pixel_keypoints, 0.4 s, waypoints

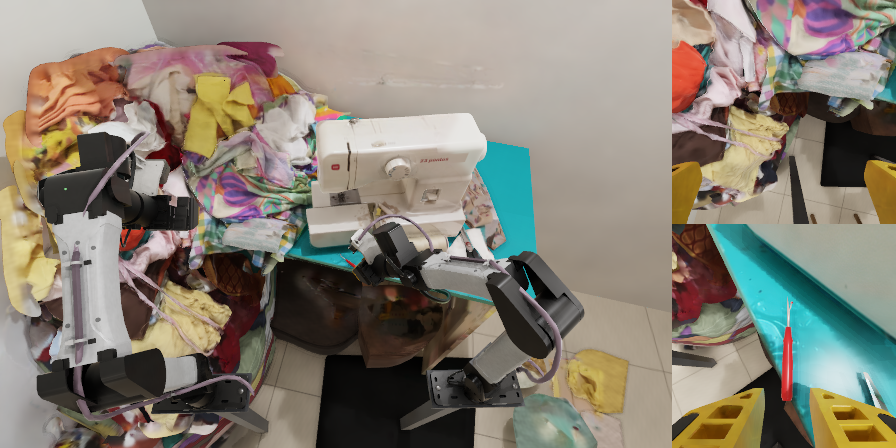R 69 109 948, -49 9 87, 64 -63 43, 24. L -341 -15 708, -2 10 100, 100 -1 2, 94. Camera 888, 2 -56 -83

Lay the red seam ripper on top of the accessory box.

R544561541514567538522554534 L296476500
